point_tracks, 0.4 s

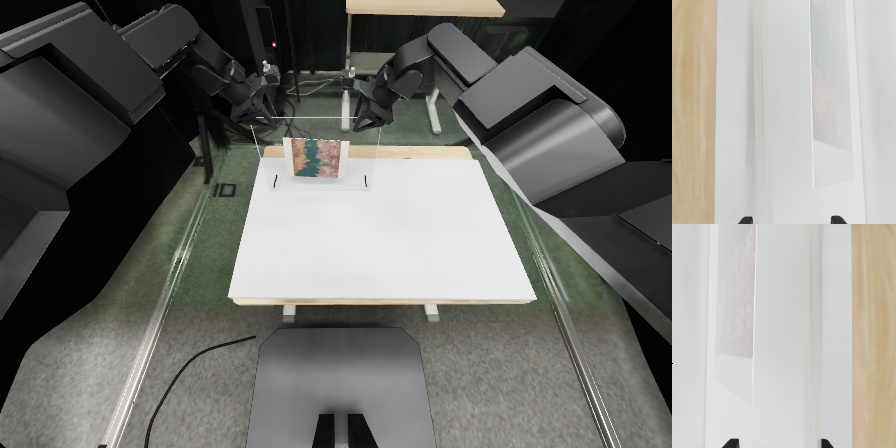R 55 -256 574, -52 28 81, -1 -95 33, 26. L -160 -258 567, 51 29 81, 0 94 -34, 25. Base. Camera 603, 1 -50 -87
0: (390.9, 88.0, 0.477)
1: (357.6, 131.3, 0.566)
2: (357.0, 117.1, 0.581)
10: (230.5, 84.4, 0.470)
11: (272.0, 129.1, 0.559)
12: (273.7, 115.1, 0.574)
base: (0.000, 0.000, 0.000)

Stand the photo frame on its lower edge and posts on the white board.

0: (388.5, 80.4, 0.459)
1: (355.0, 130.4, 0.548)
2: (354.1, 103.7, 0.569)
10: (226.8, 77.6, 0.454)
11: (268.8, 129.0, 0.545)
12: (270.9, 102.4, 0.566)
